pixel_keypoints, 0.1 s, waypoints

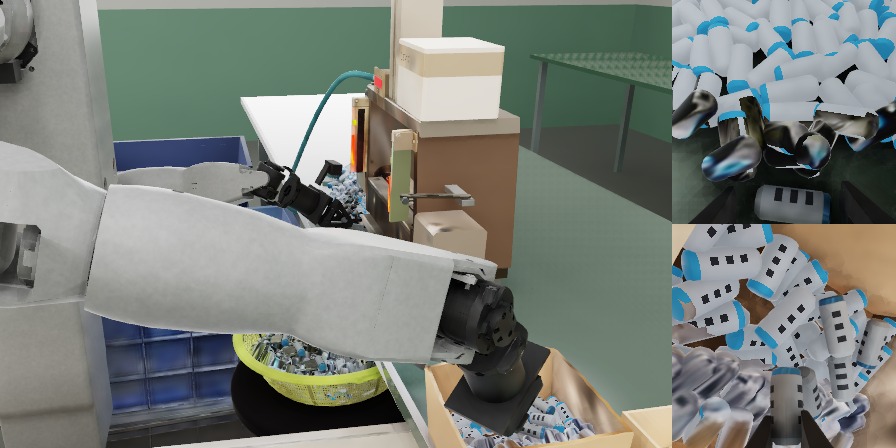R 194 213 729, 36 66 66, 59 -71 39, 13. L 16 -10 1471, 76 38 53, 43 32 -84, 47. Camera 527, 0 -93 -35

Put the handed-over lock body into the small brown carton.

R651711502664826496687766506 L465461502511495512506490488
